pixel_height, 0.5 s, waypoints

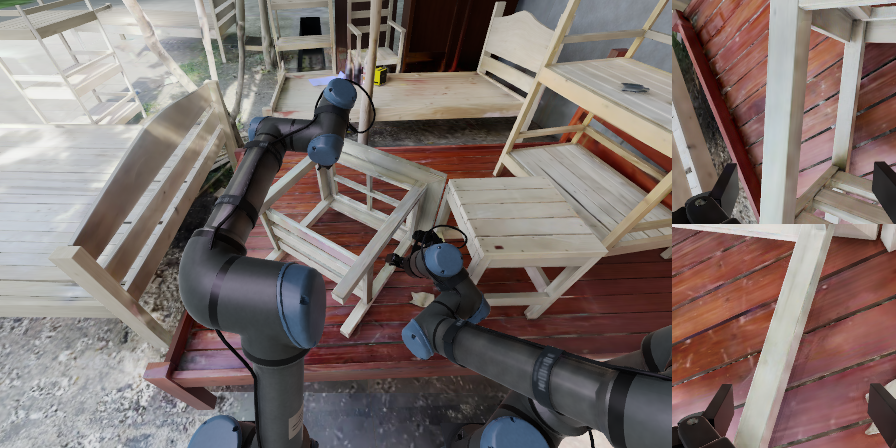R 200 793 546, -10 85 52, 92 28 -27, 87. L -106 533 797, -36 84 40, 76 51 -40, 88. Camera 952, -2 73 69, 100 3 0

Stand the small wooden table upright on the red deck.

R401267105529530545500 L319154390509502524500
